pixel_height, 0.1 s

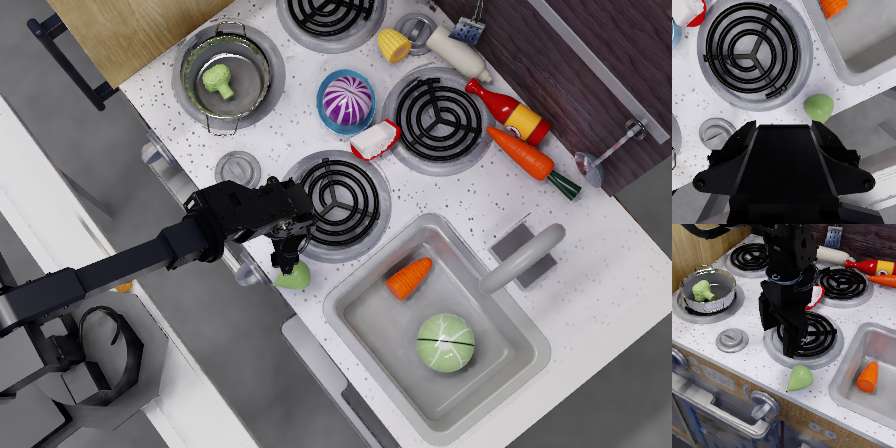R -59 949 168, -4 100 1, 17 2 -99, 52. Camera 1027, 0 98 18, 100 0 0

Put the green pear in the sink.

R287255069500487500501
